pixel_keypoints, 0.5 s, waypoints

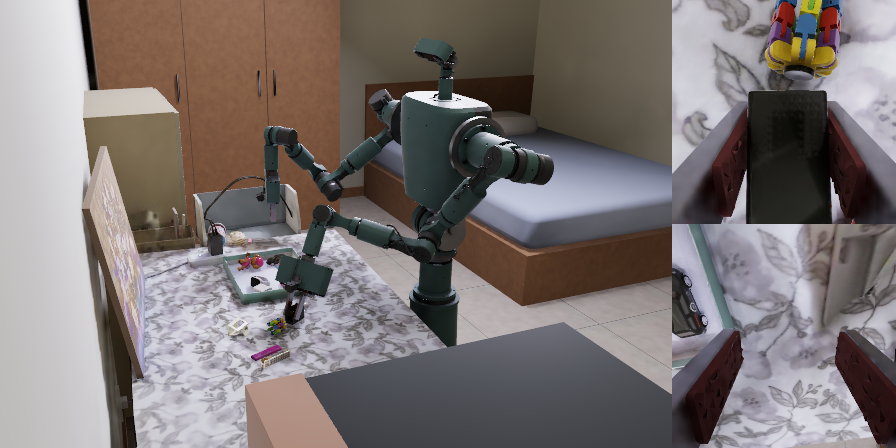R -212 -30 2235, 0 94 35, -13 -35 93, 43. L -118 238 1775, -29 95 -9, -81 -19 56, 27. Camera 872, 0 -94 -34

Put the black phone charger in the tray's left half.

R437436500438492498437481502 L469558496452620493460624499
